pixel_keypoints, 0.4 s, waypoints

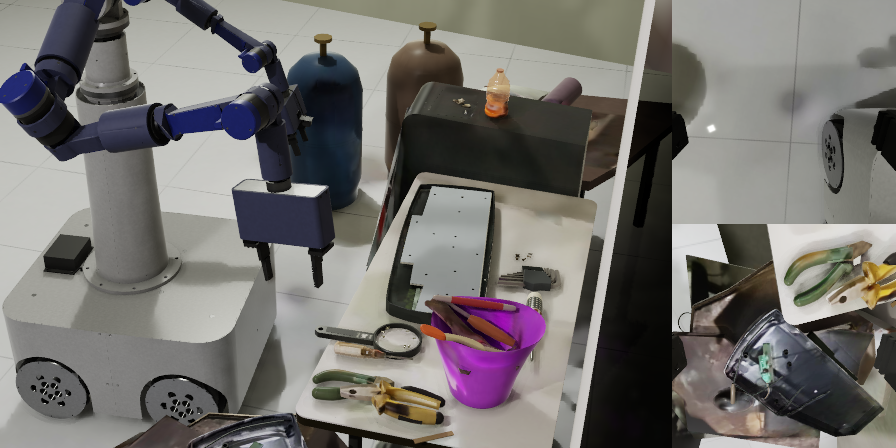R -67 79 1566, 12 90 41, 88 9 -47, 82. L -98 -222 2805, 30 85 44, -21 51 -84, 82. Base. Head 0 40. Camera 1105, 0 -85 -53

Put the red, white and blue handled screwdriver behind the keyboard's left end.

R446471500430570500486582500 L451323500 B520503523
